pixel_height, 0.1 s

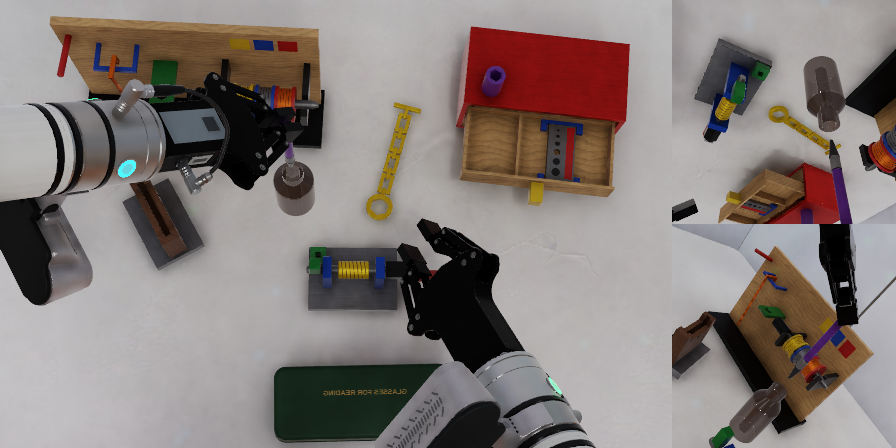R 71 766 190, -34 48 81, 55 -60 59, 21. L -41 717 275, 66 67 33, -46 1 89, 7. Camera 916, 0 96 26, 100 0 0

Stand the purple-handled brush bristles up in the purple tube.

R423246150500500500499 L300118219496500497493
